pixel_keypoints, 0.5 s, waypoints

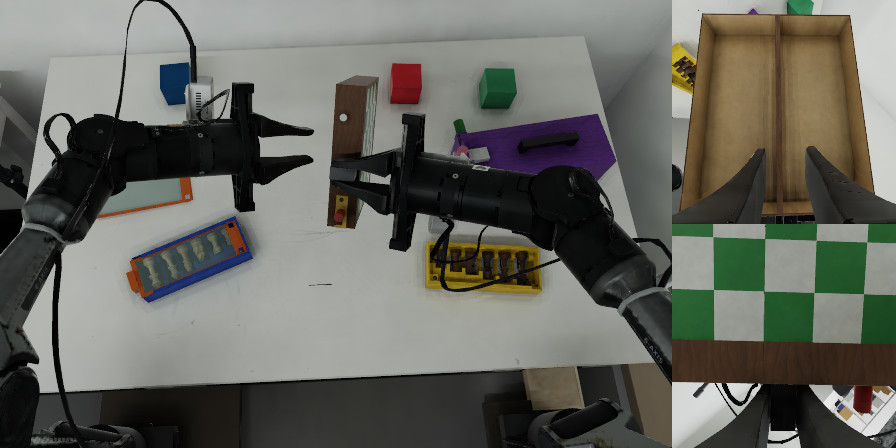R 9 -56 609, -92 -17 36, -6 95 31, 14. L -43 -92 663, 89 -11 44, 5 -94 -33, 25. Camera 853, 0 -37 -93

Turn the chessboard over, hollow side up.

R617449497508410499507437493 L413389545507354539505413540
